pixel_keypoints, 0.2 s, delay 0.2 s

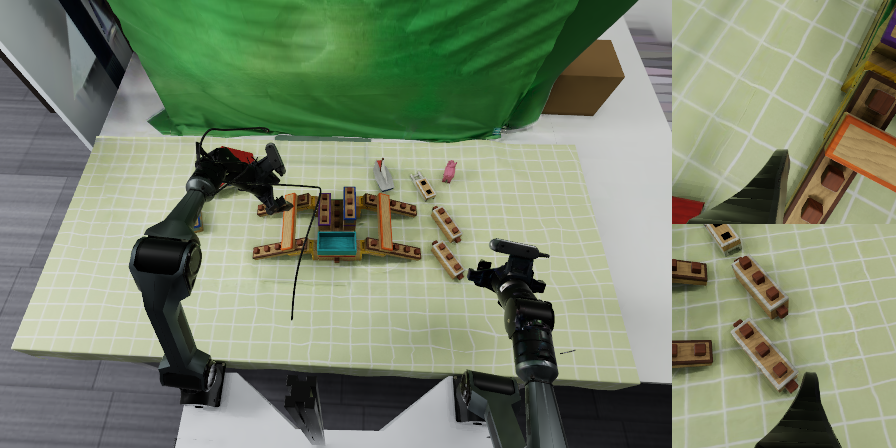R 346 94 859, 14 -24 96, 98 16 -11, 56. L -138 -76 1017, 51 23 83, 42 77 -47, 89. Camera 977, 0 -46 -89

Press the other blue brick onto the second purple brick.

R675598500640560500680569500 L376451500414471533385453502
